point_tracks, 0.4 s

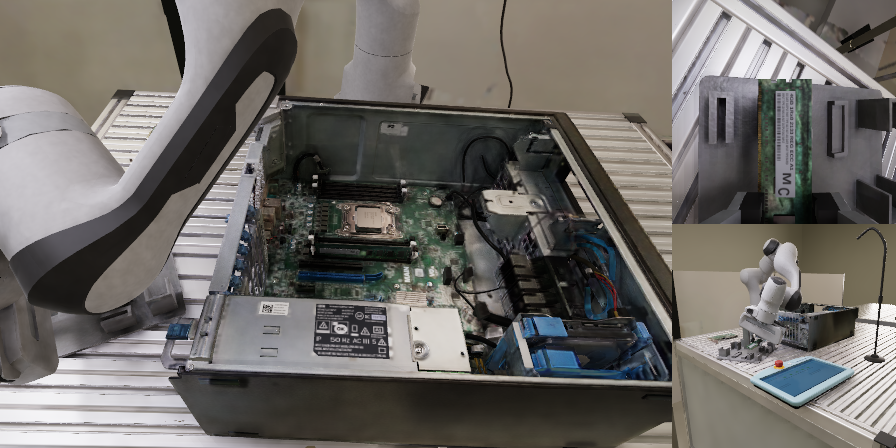R -337 79 463, -20 37 91, -37 -89 28, 25. Camera 478, 5 -68 -73
0: (-20.1, 264.0, 0.354)
1: (46.0, 311.8, 0.457)
2: (39.5, 274.8, 0.469)

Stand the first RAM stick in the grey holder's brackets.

0: (-4.4, 278.4, 0.356)
1: (56.5, 317.9, 0.461)
2: (49.5, 282.1, 0.471)
